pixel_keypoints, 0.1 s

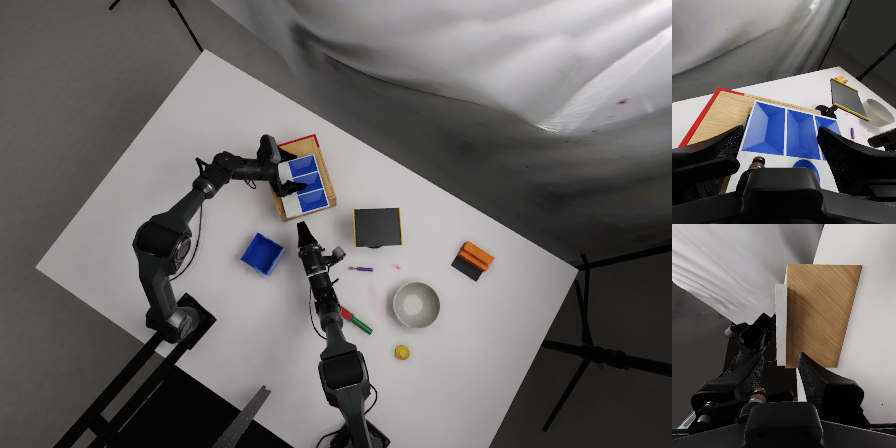R -92 12 1092, -31 -93 17, -2 19 98, 46. L -110 -147 1098, 84 -3 55, 31 84 -44, 95. Camera 1187, 0 -19 -98

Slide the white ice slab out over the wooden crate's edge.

R480567500467503504468509496 L422422498468449500458405497
